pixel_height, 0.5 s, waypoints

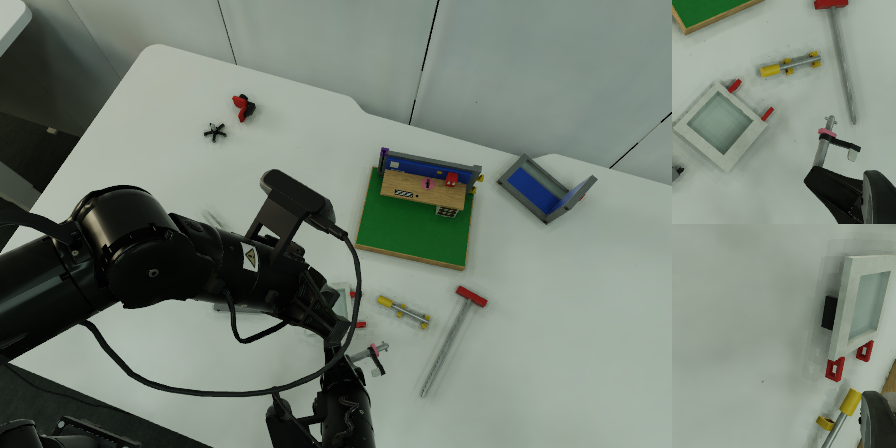R 5 627 56, -4 78 62, -19 -62 76, 9. L -18 452 116, 52 85 7, 68 -37 -63, 14. Camera 733, 0 92 40, 100 0 0

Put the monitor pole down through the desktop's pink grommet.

R330270161498530570491 L180233359534448462499
